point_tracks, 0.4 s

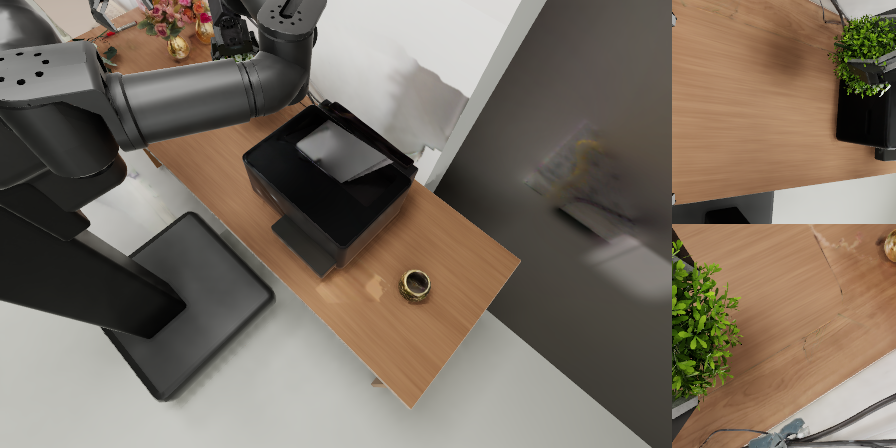R -251 -421 893, -12 12 99, 96 -24 14, 82. L -513 -514 886, 43 68 59, -62 70 -35, 107. Camera 863, 4 -42 -90
0: (231.3, 31.6, 0.775)
1: (220.1, 66.0, 0.886)
2: (259.2, 59.4, 0.900)
10: (99.1, -26.0, 0.816)
11: (117.1, 37.9, 0.864)
12: (157.7, 13.8, 0.908)

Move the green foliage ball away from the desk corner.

0: (232.1, 50.0, 0.835)
1: (223.0, 80.0, 0.946)
2: (256.0, 74.2, 0.960)
10: (98.8, -26.1, 0.816)
11: (116.8, 37.8, 0.865)
12: (157.2, 13.8, 0.910)
